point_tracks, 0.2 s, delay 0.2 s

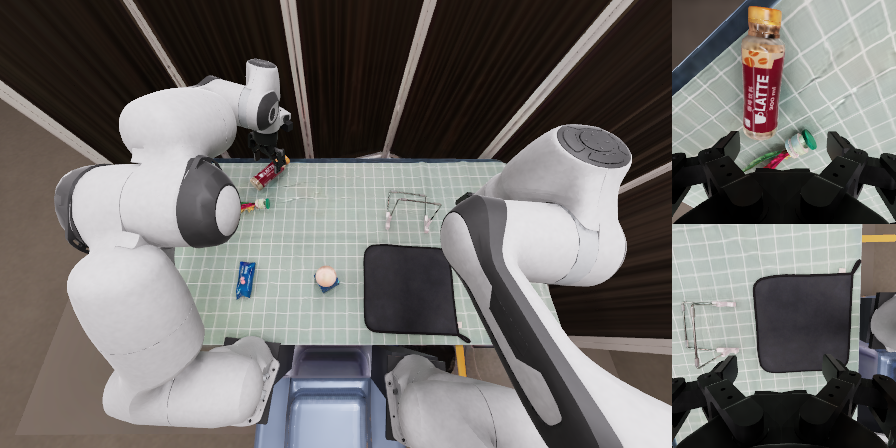R 272 33 566, 1 36 93, -9 93 -36, 85. L -244 -209 880, -18 58 79, 82 53 -21, 85. Camera 858, 1 -39 -92
0: (484.4, 218.6, 0.454)
1: (453.7, 217.4, 0.585)
2: (457.3, 261.2, 0.548)
10: (265.7, 135.5, 0.785)
11: (278.6, 172.1, 0.869)
12: (256.0, 157.7, 0.891)

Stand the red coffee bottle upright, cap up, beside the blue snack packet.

10: (269.8, 124.6, 0.801)
11: (281.3, 161.8, 0.885)
12: (260.9, 146.6, 0.911)
